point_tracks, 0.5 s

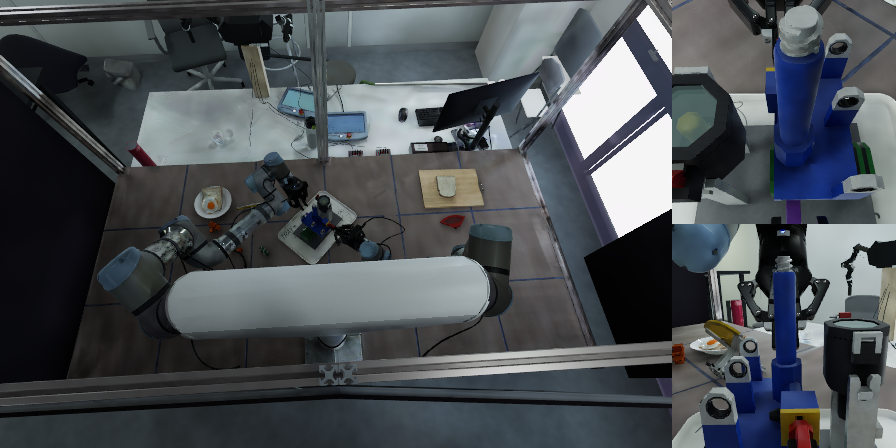R -12 20 1659, -76 -45 48, 63 -70 34, 8. L -162 -89 1677, 38 63 67, -62 71 -32, 25. Camera 1651, 0 -42 -91
0: (352.5, 239.4, 1.601)
1: (331.7, 230.0, 1.654)
2: (335.3, 226.0, 1.664)
10: (292.2, 189.2, 1.596)
11: (300.6, 209.4, 1.670)
12: (306.5, 203.1, 1.684)

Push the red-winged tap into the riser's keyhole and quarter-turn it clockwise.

0: (354.5, 237.5, 1.607)
1: (332.6, 228.9, 1.651)
2: (334.9, 227.0, 1.665)
10: (292.3, 189.3, 1.596)
11: (300.6, 209.4, 1.670)
12: (306.4, 203.2, 1.684)
